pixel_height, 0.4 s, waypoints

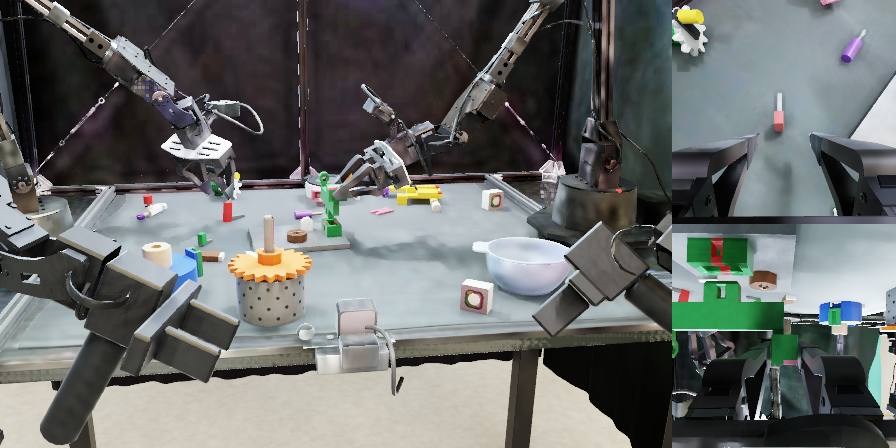R 9 266 1037, -90 39 -19, 21 2 -98, 19. L -218 301 1164, 32 86 41, 79 0 -61, 44. Camera 369, 0 30 95, 100 0 0

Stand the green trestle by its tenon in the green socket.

R344198088500500498481 L218191067500500500501
